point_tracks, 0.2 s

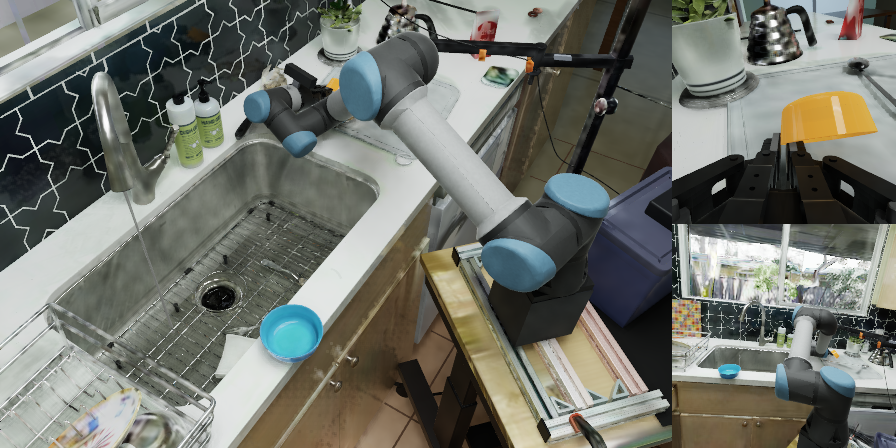R -28 -377 1676, 58 -32 75, 76 55 -35, 5. Camera 974, 0 -70 -72
0: (299.3, 96.7, 1.586)
1: (322.7, 87.7, 1.680)
2: (329.4, 92.0, 1.671)

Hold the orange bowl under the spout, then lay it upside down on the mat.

0: (299.3, 96.6, 1.587)
1: (323.4, 88.0, 1.680)
2: (328.8, 91.4, 1.673)
